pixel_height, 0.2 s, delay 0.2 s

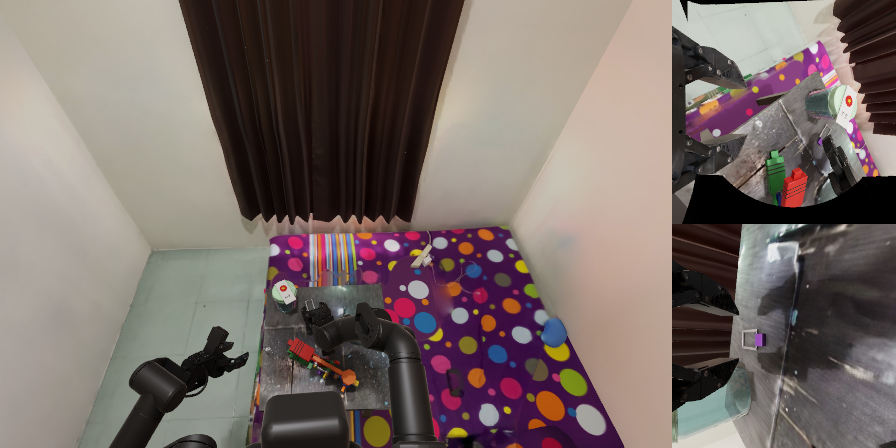R -70 1287 643, -21 72 66, -95 0 -31, 55. L -305 1181 429, 33 76 55, 86 0 -51, 62. Camera 1335, 2 76 65, 100 -2 0

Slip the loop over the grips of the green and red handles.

R311307044500501500502 L239351154500500500501
